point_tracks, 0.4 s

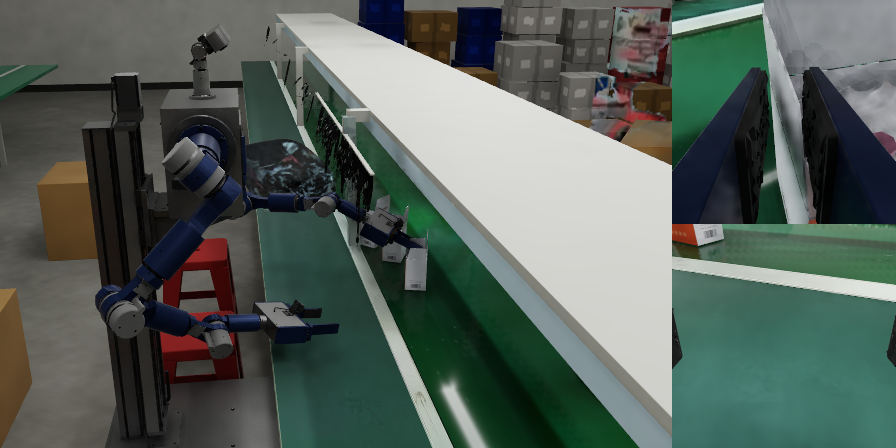R -28 248 1801, 86 4 50, 47 30 -83, 86. L 250 71 2138, 87 48 -13, -31 32 -89, 13. Camera 902, 0 -94 -34
0: (282.9, 321.9, 1.741)
1: (315.8, 312.2, 1.845)
2: (334.6, 329.4, 1.757)
10: (383.5, 228.5, 2.154)
11: (416.8, 249.3, 2.123)
12: (419.0, 245.5, 2.153)

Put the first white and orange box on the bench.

10: (384.1, 229.5, 2.156)
11: (417.8, 249.5, 2.131)
12: (419.1, 247.2, 2.149)
